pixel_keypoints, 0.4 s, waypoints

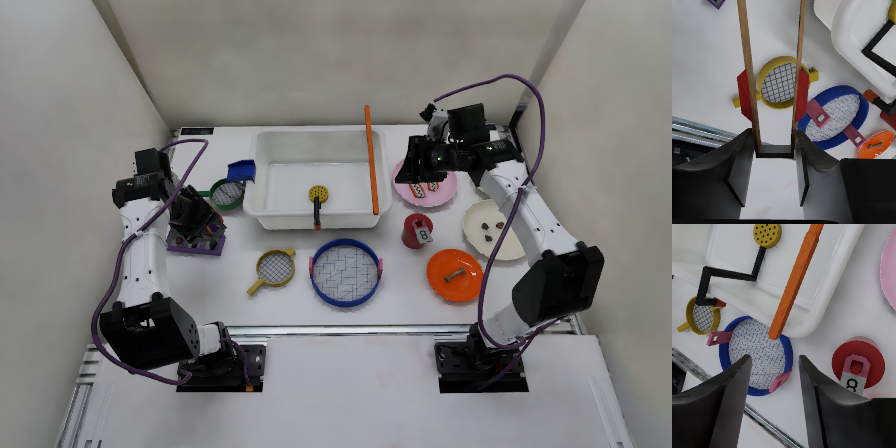R 163 -111 893, -56 -8 82, 83 -11 55, 39. L -277 13 875, 15 16 98, 69 -72 1, 32. Camera 959, 0 -52 -85

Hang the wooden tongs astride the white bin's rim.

R610427500 L384427505418453495413480479
